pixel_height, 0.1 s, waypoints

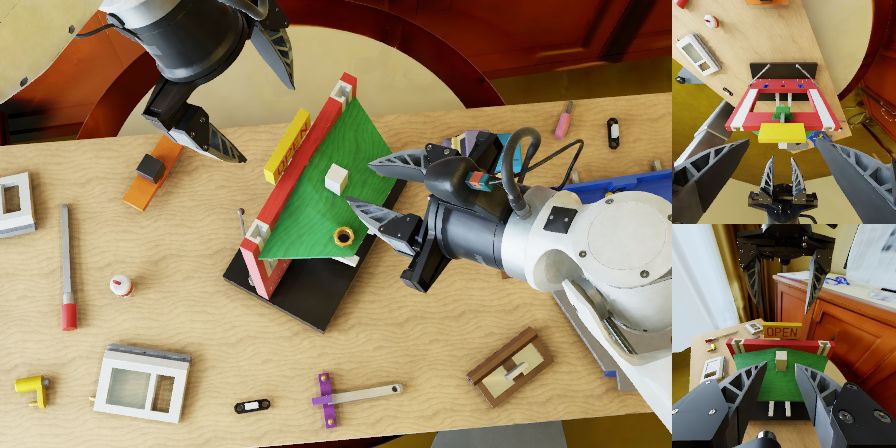R 35 749 260, -76 50 42, 48 -1 88, 35. L -66 713 317, 44 86 -24, 48 0 88, 80. Camera 1064, 0 96 29, 100 0 0

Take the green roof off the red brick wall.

R365188308500501501499 L262115352500500500500
